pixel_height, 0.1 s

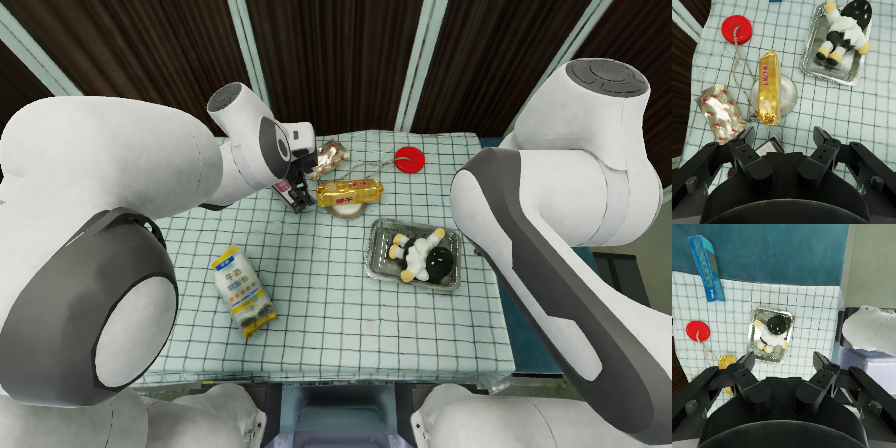R 247 553 247, 0 100 -2, 2 -2 -100, 85. L -68 718 434, 36 93 4, 11 0 -99, 85. Camera 865, -1 91 42, 100 1 0

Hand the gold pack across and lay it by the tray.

L318184127501500496500
